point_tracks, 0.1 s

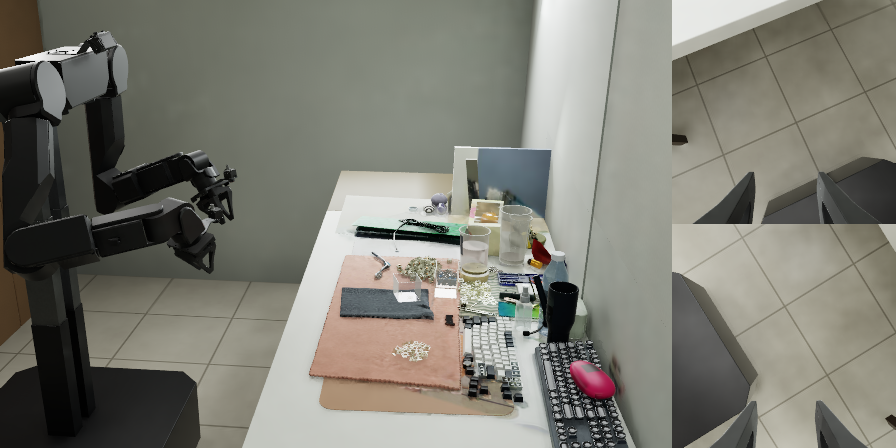R -309 100 1747, 26 73 63, 79 21 -57, 32. L -296 -16 1995, 50 87 1, -50 30 -81, 34. Base. Camera 810, 0 -94 -34
0: (184.9, 229.4, 1.671)
1: (196.8, 263.9, 1.762)
2: (212.3, 269.4, 1.732)
10: (203.4, 179.2, 1.994)
11: (219.5, 220.9, 1.973)
12: (232.1, 215.0, 2.017)
base: (0.000, 0.000, 0.000)

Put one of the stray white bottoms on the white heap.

0: (185.0, 229.3, 1.671)
1: (196.9, 263.8, 1.762)
2: (212.4, 269.3, 1.732)
base: (0.010, -0.002, 0.003)
